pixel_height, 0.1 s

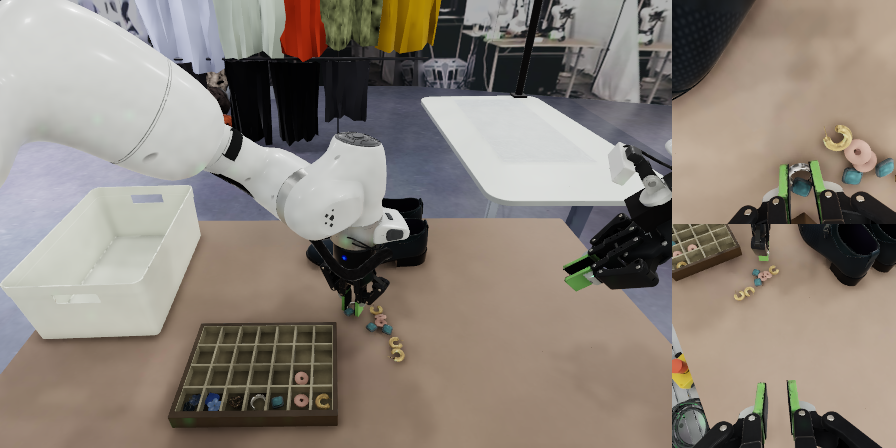R 343 370 405, -53 82 22, 38 0 92, 22. L 31 556 523, 0 100 -1, 86 0 -51, 23. Camera 577, 0 57 82, 100 0 0

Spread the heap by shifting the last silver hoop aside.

R578275207500500500499 L353306018500500500514
